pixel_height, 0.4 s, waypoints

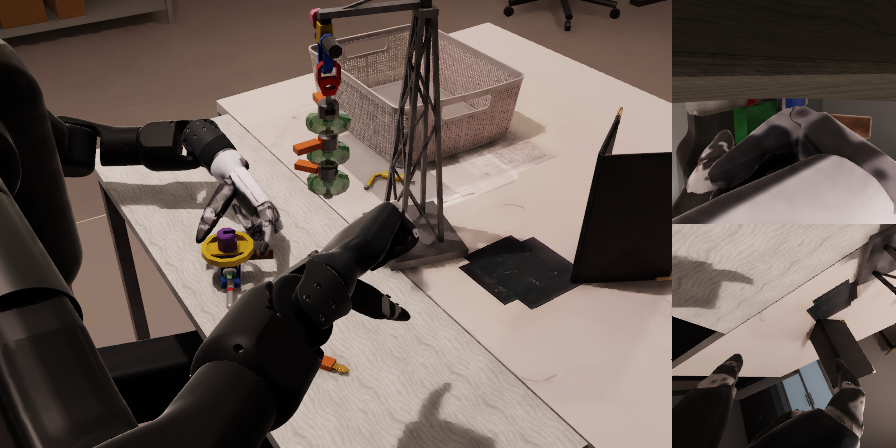R 61 506 610, 63 71 30, -7 -33 94, 83, tips 6 73 173, 7 171 176, -12 101 122, -23 102 121, -37 101 123. L -161 630 843, -39 12 -91, 92 -1 -39, 88, tips 29 84 164, 28 191 165, 30 111 106, 50 114 101, 65 118 97. Camera 683, -1 58 82, 100 1 0

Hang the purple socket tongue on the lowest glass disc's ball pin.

R397279177500500500506t500501500i500500500m500500500 L230244052500500500472t500506501i501491503m500500500
